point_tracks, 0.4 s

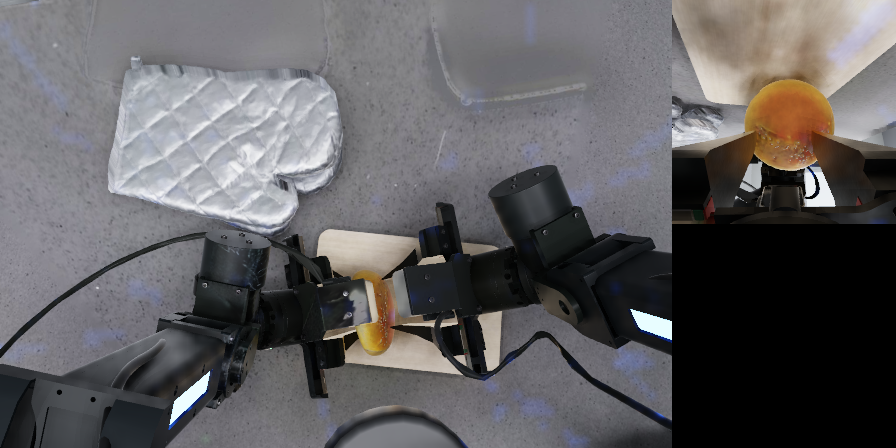R 66 82 644, -75 25 61, 16 97 -19, 50. L 25 97 693, 75 0 66, -16 -97 19, 45. Camera 723, 0 -18 -98
0: (502.8, 279.4, 0.571)
1: (392.7, 268.7, 0.651)
2: (404.7, 334.1, 0.638)
10: (271.2, 319.9, 0.614)
11: (353.0, 281.0, 0.699)
12: (362.7, 337.6, 0.687)

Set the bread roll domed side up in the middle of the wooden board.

0: (500.7, 279.7, 0.571)
1: (390.8, 269.4, 0.651)
2: (402.4, 333.8, 0.638)
10: (257.6, 328.0, 0.612)
11: (341.2, 288.4, 0.697)
12: (350.6, 344.3, 0.685)
